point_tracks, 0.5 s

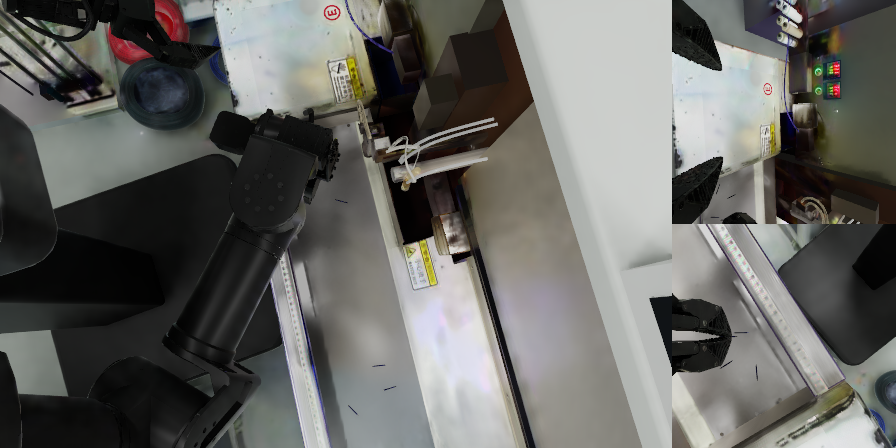R -46 -61 865, 0 17 99, 33 -93 16, 0. L -169 -308 769, 81 -5 59, 18 97 -17, 95. Camera 887, 0 -16 -99
0: (305.0, 169.7, 0.747)
1: (307.6, 194.2, 0.864)
2: (311.6, 183.4, 0.867)
10: (145.8, 7.5, 0.699)
11: (231.6, 57.7, 0.759)
12: (221.1, -9.4, 0.779)

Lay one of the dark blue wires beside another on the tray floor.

0: (302.8, 174.7, 0.773)
1: (305.4, 197.9, 0.890)
2: (309.2, 187.6, 0.893)
